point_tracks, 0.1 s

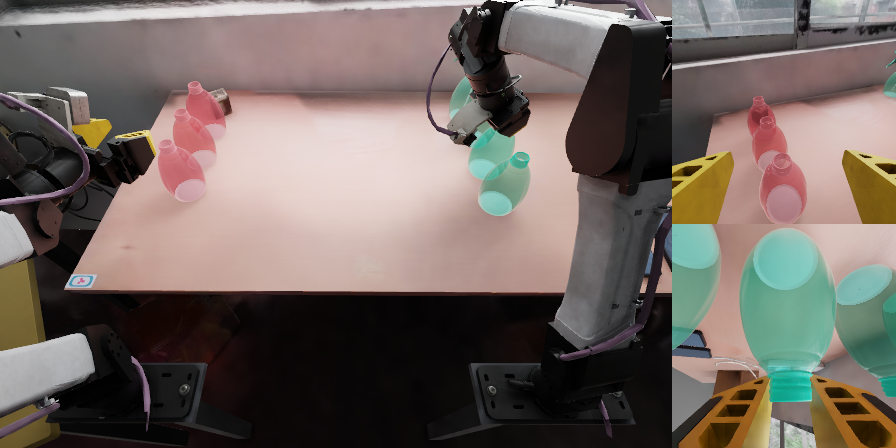R 335 -198 651, 59 29 76, -34 -77 55, 24. L -337 -146 528, 35 -68 65, 94 27 -22, 79. Camera 545, -1 -59 -81
0: (492.8, 86.2, 0.560)
1: (513.8, 129.9, 0.639)
2: (499.8, 116.3, 0.663)
10: (56.9, 176.7, 0.450)
11: (149.5, 139.0, 0.517)
12: (99.6, 125.8, 0.538)

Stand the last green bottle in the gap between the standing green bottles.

0: (491.2, 89.3, 0.564)
1: (510.9, 131.6, 0.645)
2: (498.7, 119.5, 0.666)
10: (55.7, 175.9, 0.449)
11: (148.4, 137.6, 0.515)
12: (97.3, 124.2, 0.536)
